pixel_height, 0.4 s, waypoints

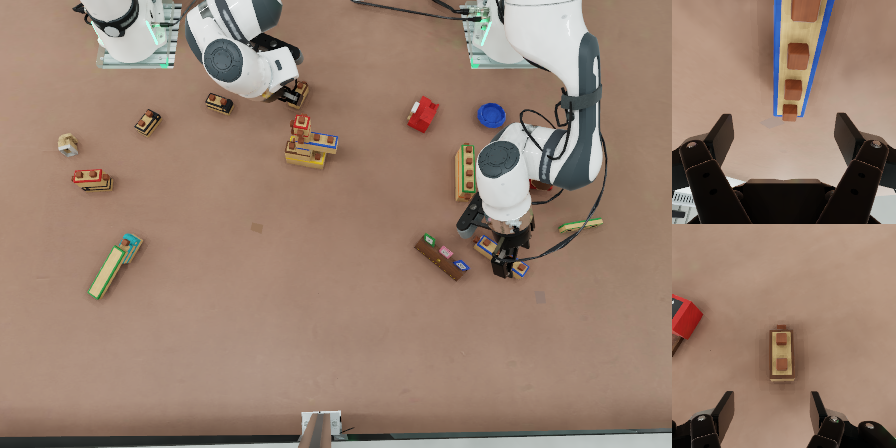R -117 950 660, 19 88 44, 90 2 -43, 66. L 427 985 245, 40 87 -30, 58 1 82, 80. Camera 1050, 1 95 32, 100 -2 0

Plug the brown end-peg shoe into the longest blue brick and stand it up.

R288096075501497497499 L517259064501500500499
